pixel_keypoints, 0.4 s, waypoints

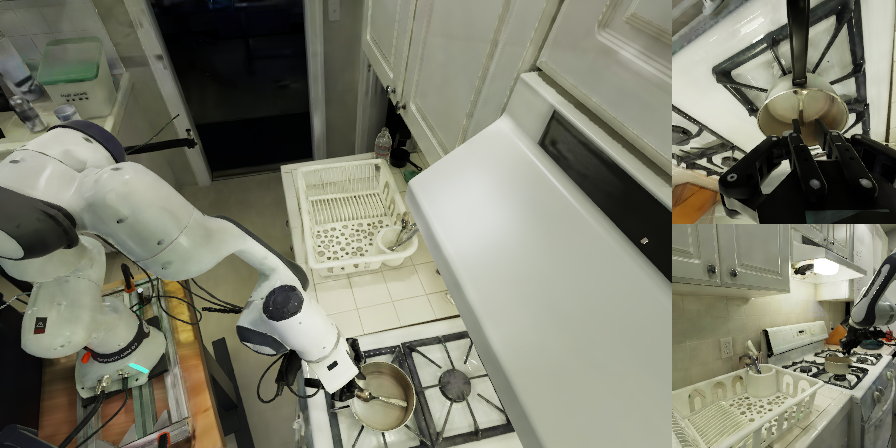R 51 357 779, 41 67 62, 26 -74 62, 20. Camera 966, 0 -64 -77

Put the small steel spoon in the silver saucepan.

R499699496517750496522718501
